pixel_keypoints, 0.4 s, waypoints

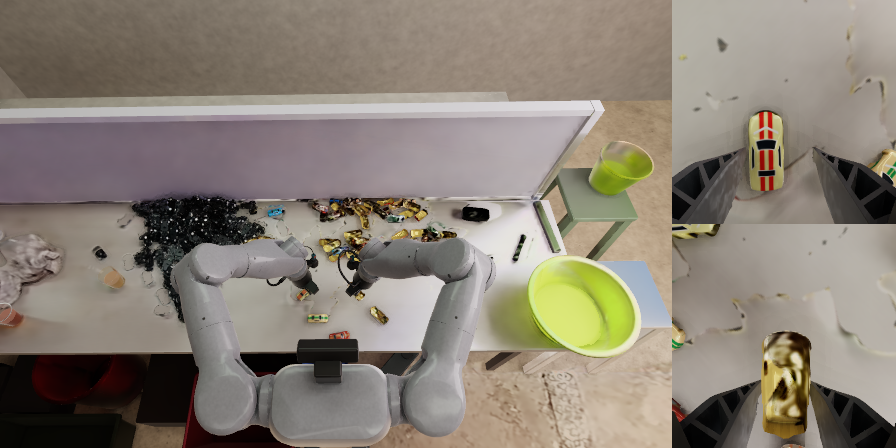R 70 225 1349, -20 52 83, 69 -53 49, 30. L -102 226 1374, 15 51 85, 70 55 -45, 45. Camera 1333, -1 -52 -85

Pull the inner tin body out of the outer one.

R539583495514602486516598479 L450580487479606467467589485
